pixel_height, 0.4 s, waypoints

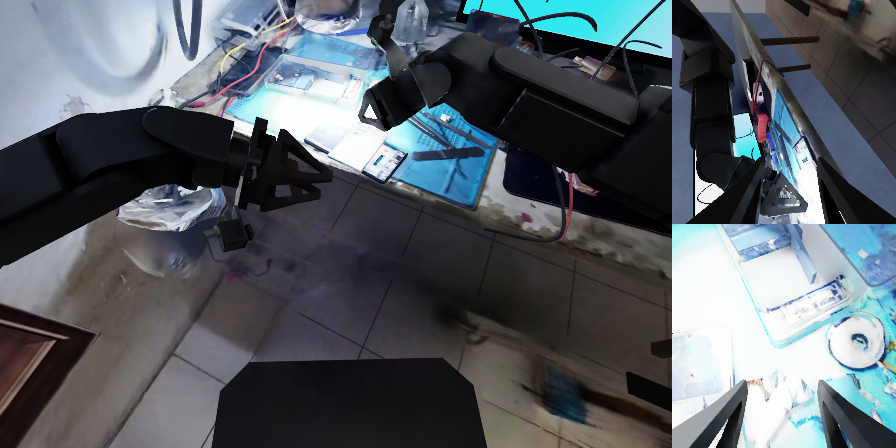R 66 348 436, -47 74 47, 72 1 70, 53. L -25 301 235, 92 40 1, -40 92 4, 40. Base. Camera 374, 0 86 51, 100 0 0

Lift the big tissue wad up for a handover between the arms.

R375111022500500499496 L317184074500500499499 B500500499
